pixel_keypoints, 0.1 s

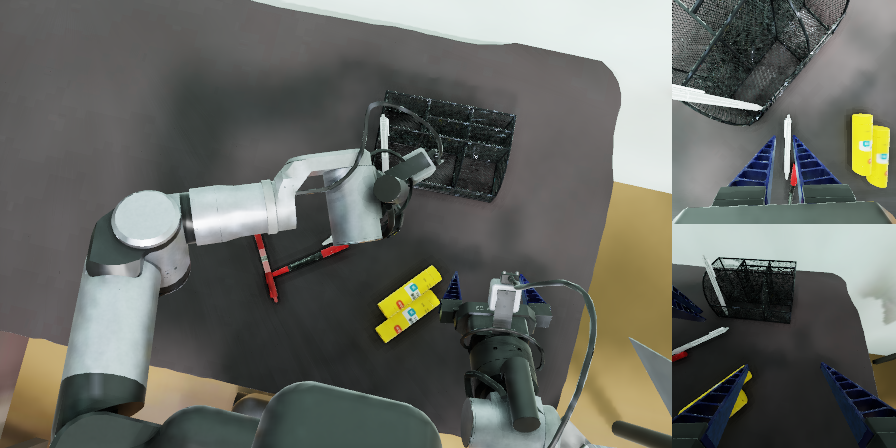R 249 88 1188, 4 -70 72, 100 4 -2, 103. L 77 -37 1227, 25 -2 97, 53 84 -11, 27. Camera 1278, 0 -15 -99

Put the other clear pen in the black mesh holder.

L534464502554486502538448503
